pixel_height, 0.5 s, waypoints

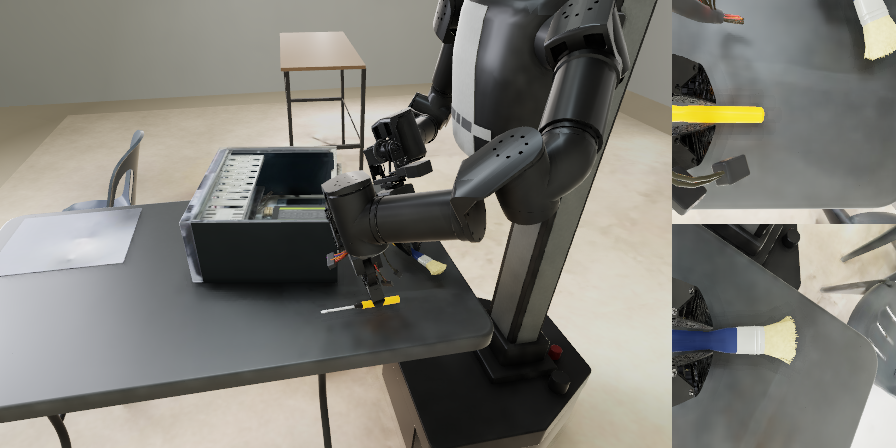R 190 662 897, 31 87 -40, -79 0 -61, 20. L 87 667 719, 25 97 6, 23 0 -97, 15. Camera 709, 0 55 84, 100 0 0

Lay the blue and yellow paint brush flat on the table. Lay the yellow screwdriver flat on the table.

R416259044500494500480 L366309035500507501485
